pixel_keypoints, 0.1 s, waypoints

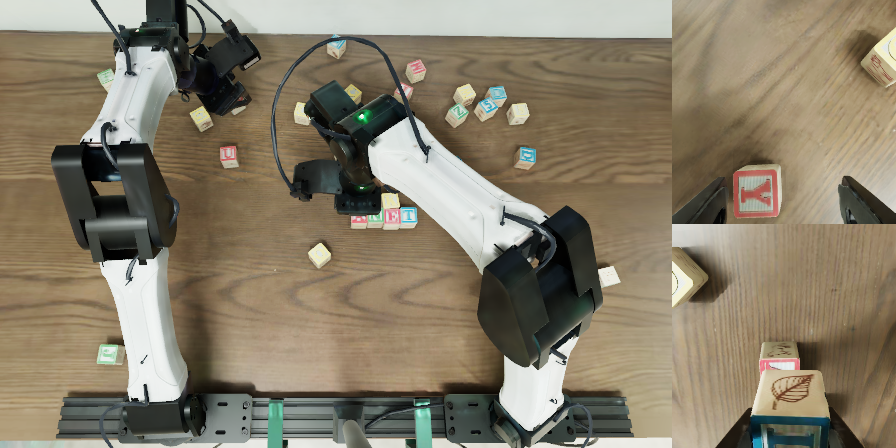R 27 -42 739, -5 26 96, 0 -96 26, 30. L -184 -253 832, 39 -7 92, 59 79 -19, 53. Camera 787, 2 -32 -95

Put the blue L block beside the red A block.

R508433529503488526504455522 L351276519409317512386274515
